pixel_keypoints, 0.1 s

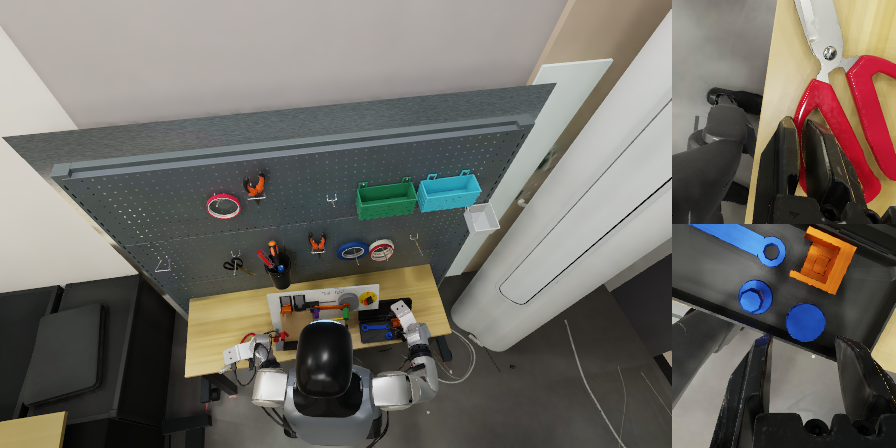R 238 390 1271, -14 30 94, 90 -36 25, 35. L -304 481 1265, -35 57 74, -16 -82 55, 8. Camera 1328, 0 -57 -82

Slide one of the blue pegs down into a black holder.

R578661500559667499574655501 L422684500416696498416704502
